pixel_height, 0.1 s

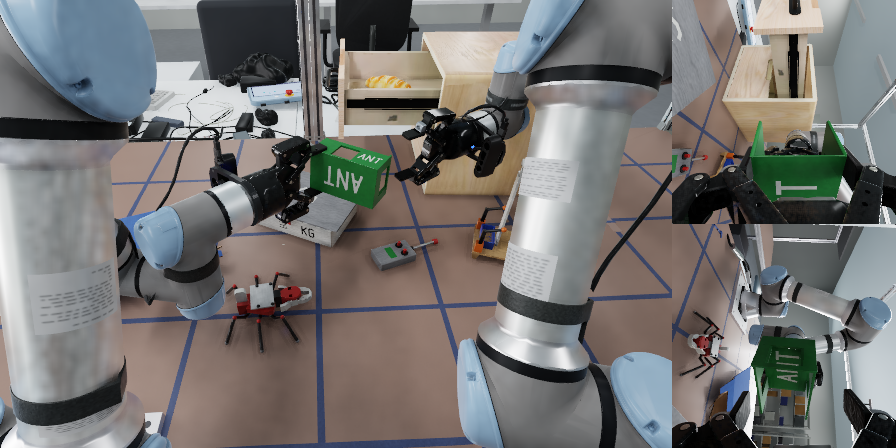R 116 378 623, -84 -1 -54, 5 -100 -6, 88. L -27 385 605, 70 8 71, 6 -100 5, 80. Camera 644, 0 65 76, 100 1 0

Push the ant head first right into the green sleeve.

R394164253495501502501 L317163263509503501460
